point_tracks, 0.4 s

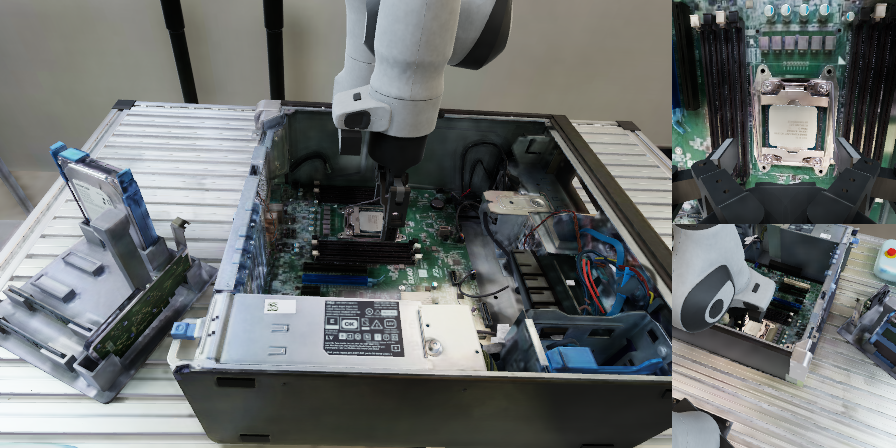R 74 -10 612, -5 77 63, -2 -64 77, 85. Camera 459, 5 -71 -70
0: (396.3, 147.1, 0.536)
1: (388.9, 240.3, 0.571)
2: (380.8, 197.4, 0.652)

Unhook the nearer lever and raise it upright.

0: (395.6, 142.5, 0.522)
1: (387.8, 238.2, 0.558)
2: (381.0, 194.6, 0.639)
